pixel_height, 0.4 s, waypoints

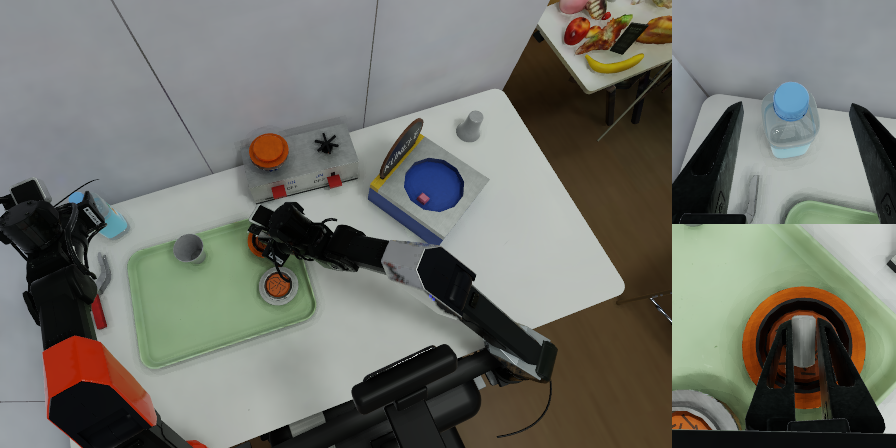R -152 851 301, -69 64 32, 43 1 90, 13. L -492 694 305, -42 49 76, 88 0 48, 65. Camera 903, 0 93 36, 100 0 0

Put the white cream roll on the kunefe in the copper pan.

R267238046500500500487 L071207209500500500501
